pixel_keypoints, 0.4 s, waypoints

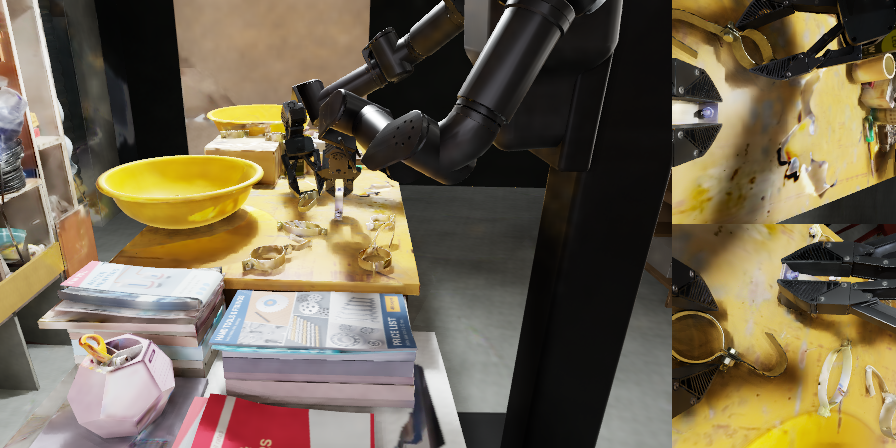R -73 -85 1360, 23 94 -25, -96 19 -19, 51. L 9 -87 1282, 1 40 92, 100 3 -3, 20. Camera 459, 1 -93 -37

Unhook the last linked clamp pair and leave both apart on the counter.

R463398503476455500463458505 L503418506508453505501452504
